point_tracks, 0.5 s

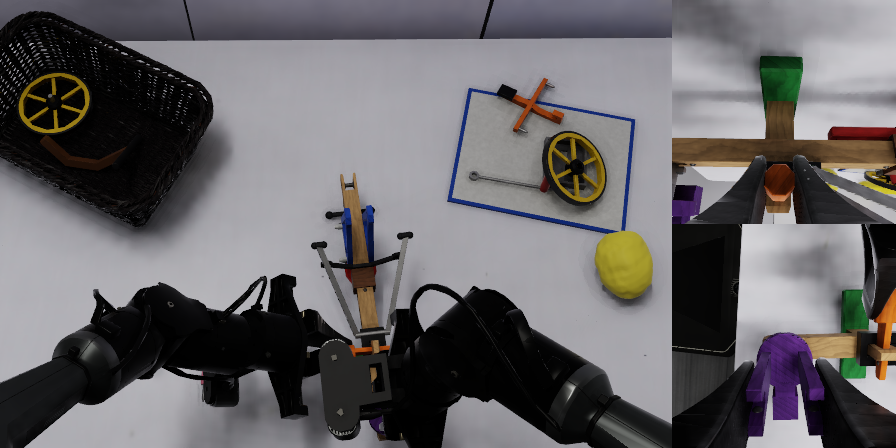R 51 176 792, -25 41 88, -11 -91 40, 29. L 1 138 873, 71 22 67, -10 -90 41, 13. Camera 931, 0 -40 -92
0: (432.7, 375.2, 0.686)
1: (392.5, 432.5, 0.782)
2: (385.6, 381.3, 0.801)
10: (249.6, 338.9, 0.793)
11: (335.6, 338.6, 0.880)
12: (338.9, 369.1, 0.866)

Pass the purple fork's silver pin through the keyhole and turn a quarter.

0: (430.7, 376.6, 0.692)
1: (388.8, 418.1, 0.793)
2: (386.1, 397.4, 0.801)
10: (249.8, 339.1, 0.793)
11: (336.3, 344.8, 0.878)
12: (338.3, 363.0, 0.869)
